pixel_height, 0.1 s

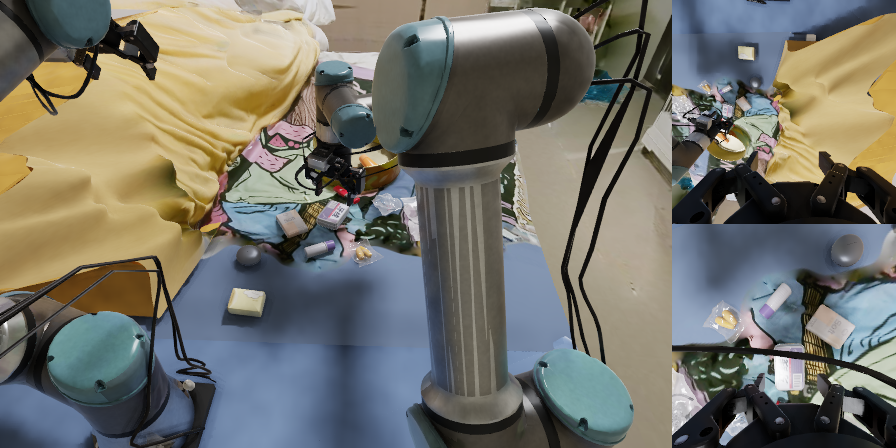R -4 679 827, 0 100 0, -90 0 44, 78. L -338 312 692, 5 88 48, -100 2 7, 88. Camera 735, 0 68 73, 100 0 0

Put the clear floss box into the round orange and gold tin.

R334201047500499500499
